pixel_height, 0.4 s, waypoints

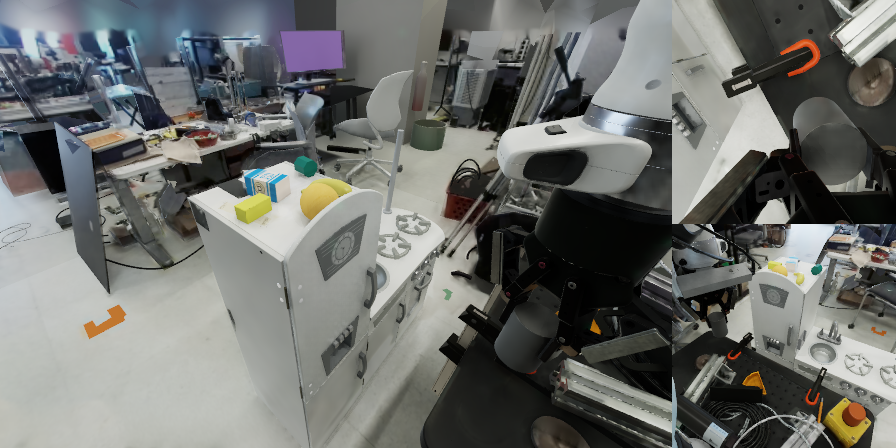R 204 255 172, 0 100 0, 37 0 -93, 45. Camera 367, 0 57 82, 100 0 0

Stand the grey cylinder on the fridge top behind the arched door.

R425239185500512500459
